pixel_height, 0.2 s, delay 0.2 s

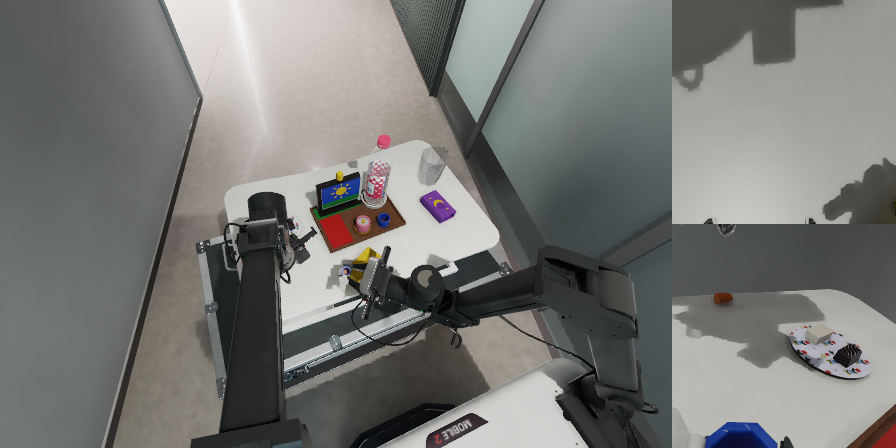R 23 632 295, -91 11 39, 35 -29 89, 22. L -109 579 290, -4 94 34, 78 -18 60, 31. Camera 709, 0 83 56, 100 0 0

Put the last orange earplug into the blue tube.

R346272077500500500478 L267261115517510518501
